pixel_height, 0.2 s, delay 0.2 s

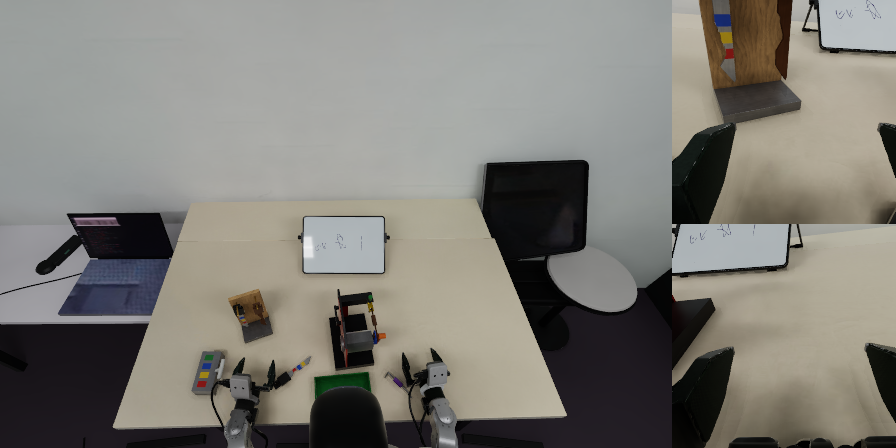R 218 964 359, -18 11 98, 98 9 17, 82. L -236 950 333, 12 9 99, 99 -8 -11, 82. Camera 1009, -1 75 67, 100 2 0

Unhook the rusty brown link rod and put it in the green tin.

R417345081510501476490
